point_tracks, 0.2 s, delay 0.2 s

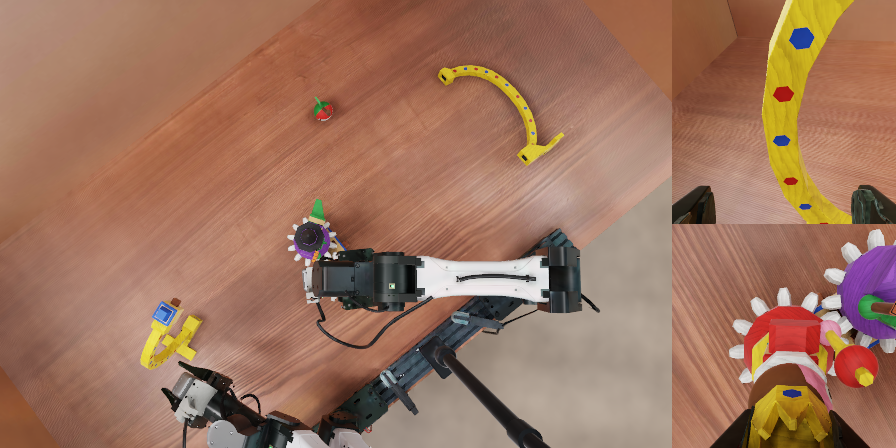R 15 103 1069, -28 9 96, -10 -99 6, 29. L -300 290 1067, -85 -43 31, 51 -83 24, 50. Camera 1273, 0 -9 -100
0: (365.3, 278.9, 0.955)
1: (345.5, 291.5, 1.068)
2: (342.8, 265.7, 1.071)
10: (226.5, 412.4, 1.030)
11: (186.7, 362.0, 1.075)
12: (165.4, 395.1, 1.059)

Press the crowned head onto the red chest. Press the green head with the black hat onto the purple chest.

0: (359.7, 275.2, 0.983)
1: (349.2, 281.7, 1.101)
2: (348.1, 271.4, 1.103)
10: (226.6, 412.3, 1.030)
11: (186.8, 361.8, 1.076)
12: (165.4, 395.2, 1.059)
